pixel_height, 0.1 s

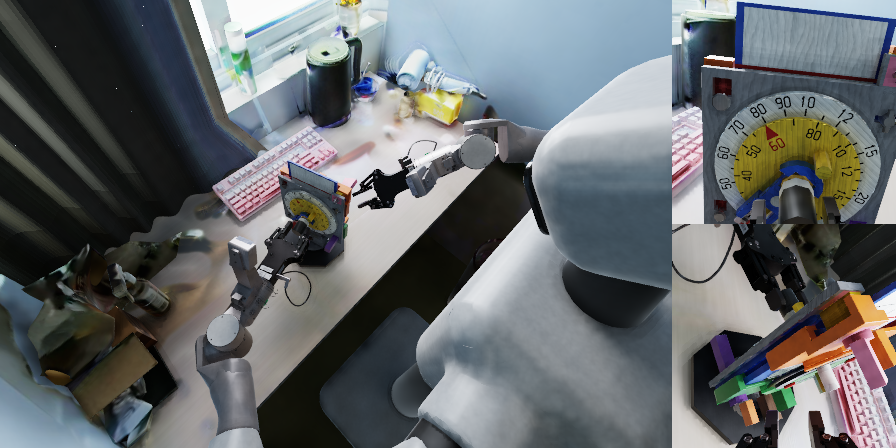R 58 633 452, -87 47 -15, -43 -58 69, 21. L -84 663 386, 46 3 89, 88 -14 -45, 40. Camera 798, 0 85 52, 100 0 0

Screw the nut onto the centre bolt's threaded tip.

R360199165500500500501 L300231138470501442501
